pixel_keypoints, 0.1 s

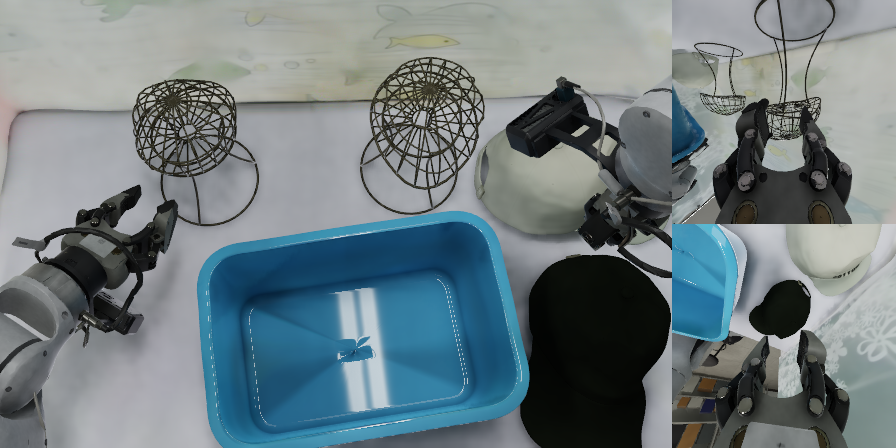R 269 3 687, 7 31 95, 79 -60 13, 41. L -215 -22 815, 46 -59 67, -87 -47 18, 40. Camera 919, 0 -30 -95

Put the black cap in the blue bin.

R808475489738559493794512489 L247568500296454500341490499
